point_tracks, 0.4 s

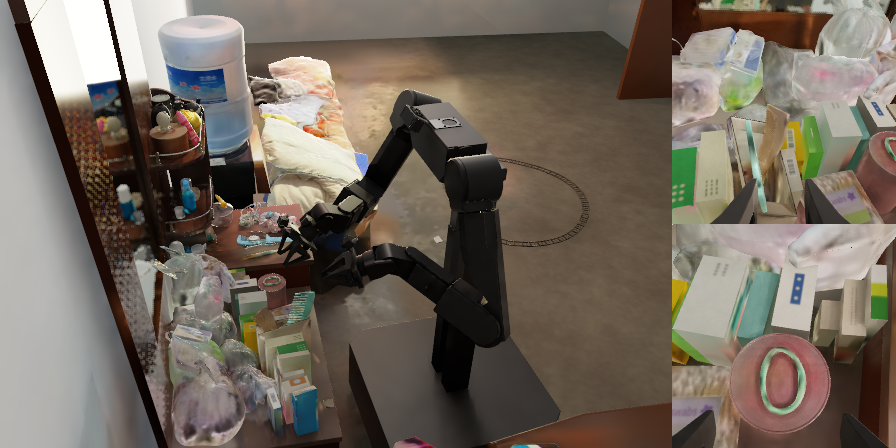R -153 98 1928, -68 71 18, -35 -53 77, 59. L -25 139 1736, -95 29 12, -9 -61 79, 23. Base. Camera 1254, 0 -83 -56
0: (311.7, 228.2, 1.906)
1: (288.1, 264.8, 1.897)
2: (280.5, 249.6, 1.958)
10: (369.6, 263.5, 1.721)
11: (325.9, 271.1, 1.753)
12: (327.1, 281.9, 1.719)
base: (0.000, 0.000, 0.000)

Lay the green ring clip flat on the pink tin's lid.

done
